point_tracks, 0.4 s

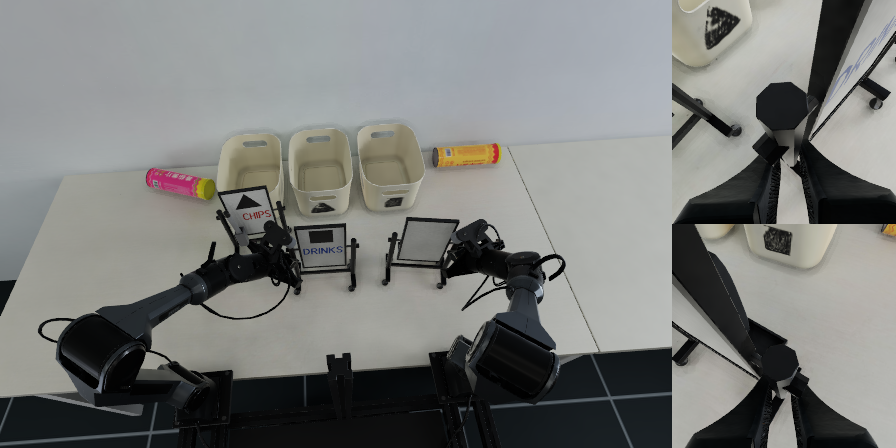R 295 71 896, -29 -9 95, 88 -41 23, 14. L -112 92 906, 45 2 89, 74 55 -38, 13. Camera 941, -3 -55 -84
0: (488.9, 261.8, 0.781)
1: (449.6, 255.7, 0.892)
2: (460.6, 249.9, 0.900)
10: (260.7, 264.4, 0.799)
11: (295.7, 264.5, 0.900)
12: (286.6, 256.8, 0.913)

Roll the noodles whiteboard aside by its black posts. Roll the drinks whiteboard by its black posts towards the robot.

0: (514.1, 254.7, 0.791)
1: (474.8, 248.7, 0.904)
2: (481.2, 245.4, 0.908)
10: (288.1, 250.3, 0.819)
11: (317.4, 250.3, 0.923)
12: (311.8, 245.9, 0.930)
